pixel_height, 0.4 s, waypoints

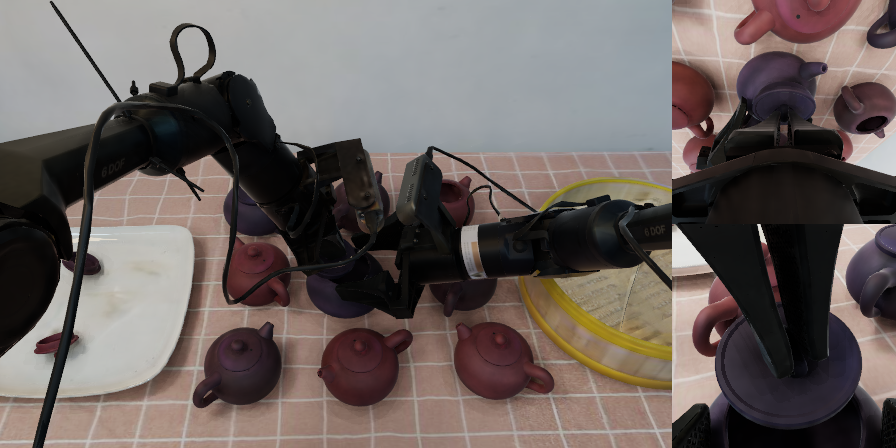R 16 503 406, -88 42 22, 24 -1 97, 68. L -10 471 411, 42 90 12, -14 -7 99, 6. Camera 554, -1 73 69, 100 1 0

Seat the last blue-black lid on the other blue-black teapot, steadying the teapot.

R357270046498500497501 L348257071500498500495
